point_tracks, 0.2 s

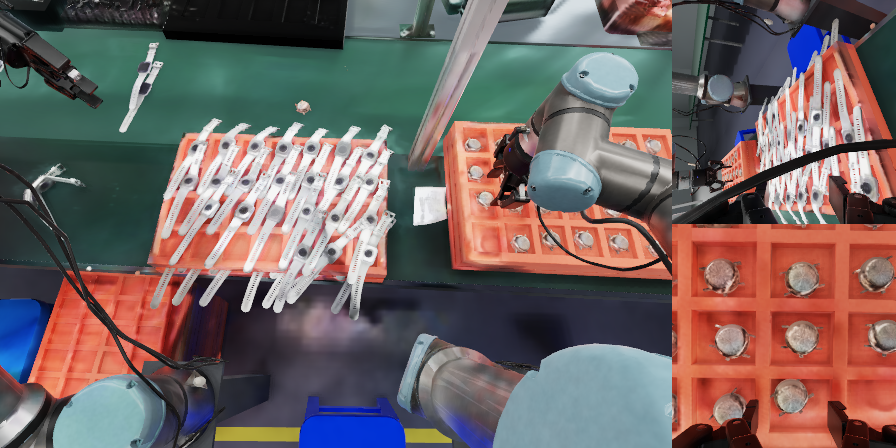R 330 -72 714, 0 35 94, -5 94 -35, 60. L -454 -241 642, 78 55 31, -45 13 89, 53. Camera 755, 0 -39 -92
0: (524.7, 158.7, 0.602)
1: (493.0, 172.0, 0.728)
2: (497.4, 206.8, 0.700)
10: (23.8, 49.4, 0.604)
11: (95.5, 103.3, 0.674)
12: (88.4, 85.2, 0.609)

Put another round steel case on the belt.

0: (524.3, 158.8, 0.603)
1: (492.7, 172.4, 0.729)
2: (496.9, 206.4, 0.702)
10: (23.8, 49.3, 0.604)
11: (95.5, 103.2, 0.674)
12: (88.4, 85.2, 0.609)
